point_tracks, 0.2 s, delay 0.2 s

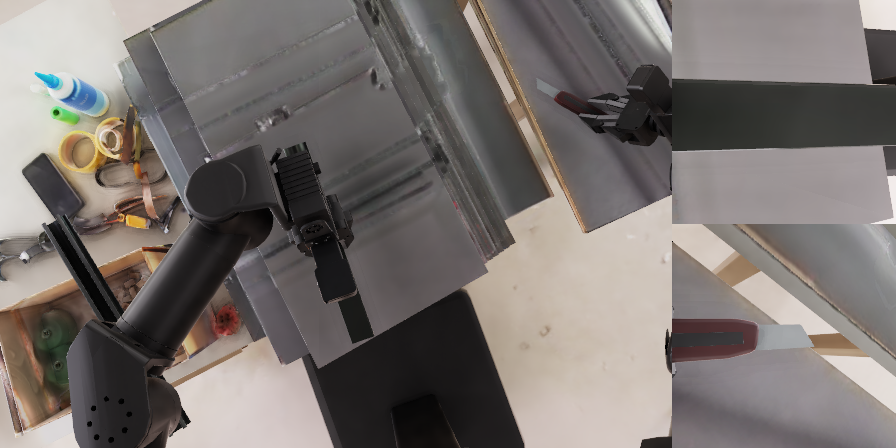R 482 -210 965, -47 -28 84, 51 -86 0, 26. L -10 32 835, 15 34 93, -94 34 3, 37. Camera 1116, -4 -2 -100
0: (656.5, 119.2, 0.865)
1: (586.9, 122.5, 0.965)
2: (599.4, 101.6, 0.965)
10: (315.8, 218.5, 0.723)
11: (313.1, 249.8, 0.836)
12: (346.0, 238.1, 0.834)

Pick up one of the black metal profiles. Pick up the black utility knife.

0: (657.4, 119.4, 0.864)
1: (589.3, 119.4, 0.964)
2: (598.1, 104.6, 0.964)
10: (316.0, 217.8, 0.720)
11: (317.1, 247.9, 0.833)
12: (343.1, 238.7, 0.831)
